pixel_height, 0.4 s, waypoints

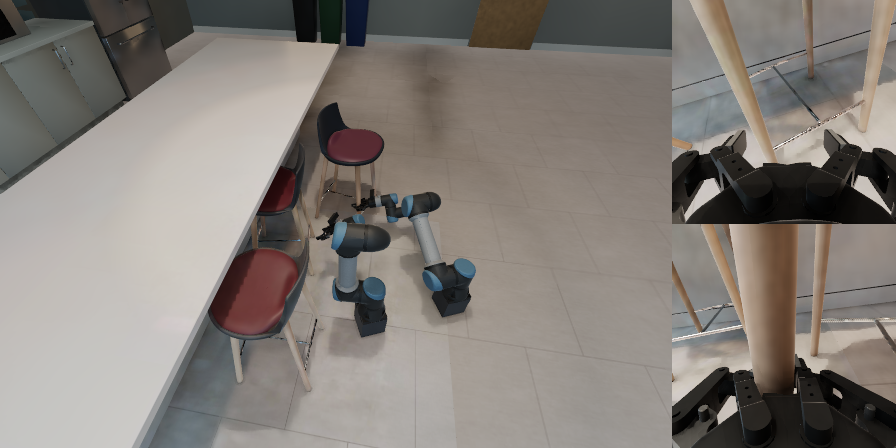R 126 1521 1683, -95 29 7, 12 14 98, 15. L -92 1418 1316, -77 60 21, 38 18 91, 85. Camera 1746, 0 71 70, 100 0 0

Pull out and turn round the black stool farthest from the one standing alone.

R358198227502509496499 L321234328500500500501
